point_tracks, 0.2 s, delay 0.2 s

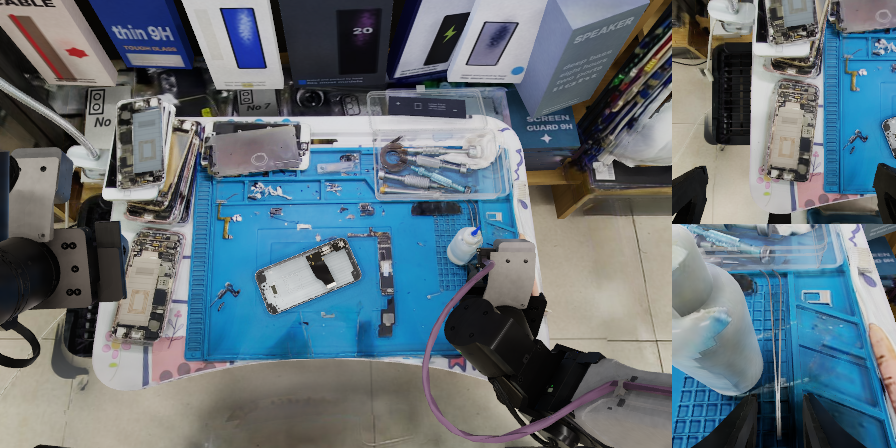R 194 65 721, 0 -56 83, 100 1 0, 24. L -252 26 525, -2 -14 99, 100 -4 2, 86. Camera 717, 0 -33 -94
0: (506.0, 340.0, 0.621)
1: (466.1, 273.2, 0.721)
2: (499.1, 273.4, 0.721)
10: (0.5, 280.6, 0.406)
11: (128.8, 248.7, 0.526)
12: (17.8, 253.1, 0.524)

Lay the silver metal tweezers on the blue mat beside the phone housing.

0: (506.0, 340.0, 0.621)
1: (468.4, 273.2, 0.721)
2: (496.9, 273.4, 0.721)
10: (0.3, 280.9, 0.406)
11: (129.1, 248.8, 0.526)
12: (17.2, 253.2, 0.524)
